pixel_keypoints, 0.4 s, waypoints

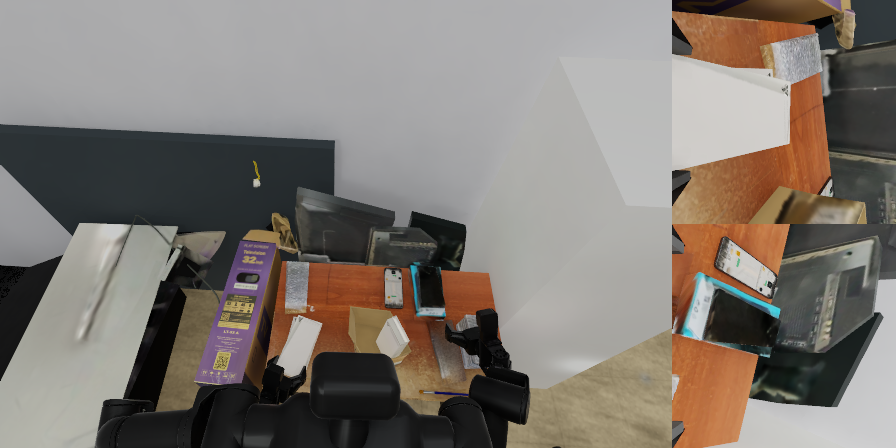R 379 284 1161, -13 -35 93, 98 -19 7, 107. L -140 435 1218, 30 -39 87, 94 29 -20, 83. Camera 1310, 1 -57 -82

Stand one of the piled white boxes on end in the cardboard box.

L439751500465712503447701496
